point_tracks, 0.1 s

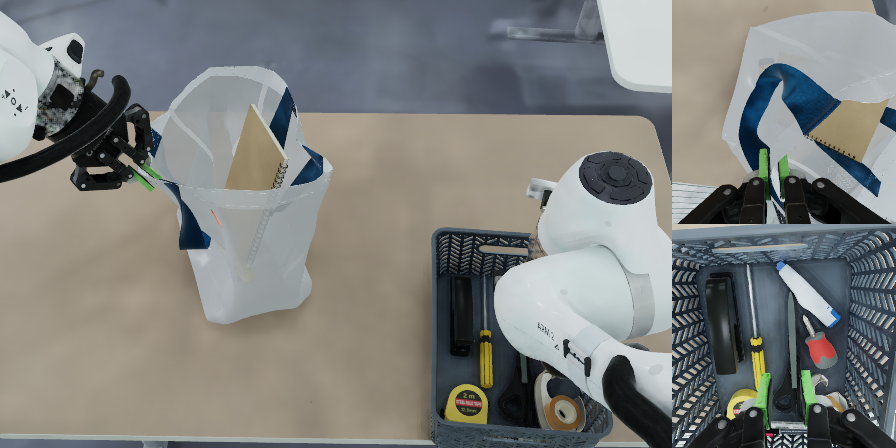R 264 111 1038, -1 43 90, 100 7 -2, 23. L -254 -64 1031, 43 43 79, 65 -76 5, 7. Camera 1045, 0 -56 -83
0: (555.2, 272.9, 0.930)
1: (515.6, 305.2, 1.039)
2: (547.8, 307.4, 1.038)
10: (84.9, 129.3, 0.936)
11: (153.4, 168.8, 1.032)
12: (139.9, 184.0, 1.031)

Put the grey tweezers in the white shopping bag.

0: (552.7, 279.9, 0.947)
1: (514.7, 311.1, 1.056)
2: (546.6, 313.2, 1.055)
10: (84.9, 129.4, 0.936)
11: (151.6, 170.8, 1.032)
12: (141.7, 182.1, 1.031)
